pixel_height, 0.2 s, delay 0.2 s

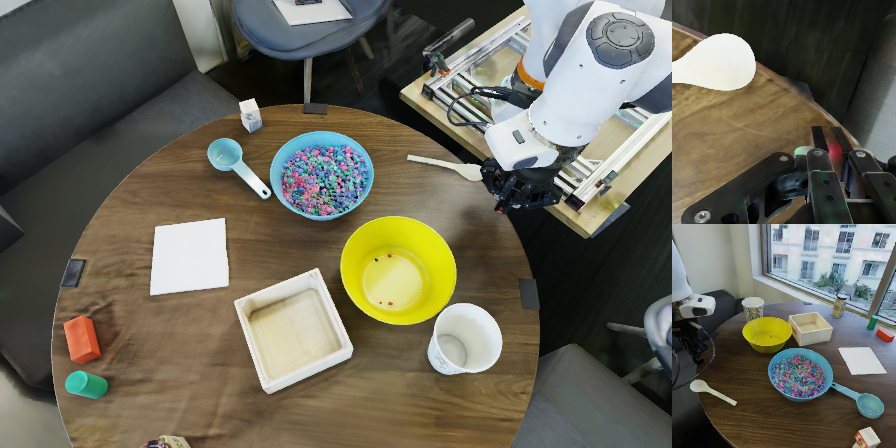R 299 652 382, -1 100 -1, 87 0 -49, 10. Camera 677, 1 89 46, 100 -1 0

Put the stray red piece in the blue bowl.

R472189061500500500490
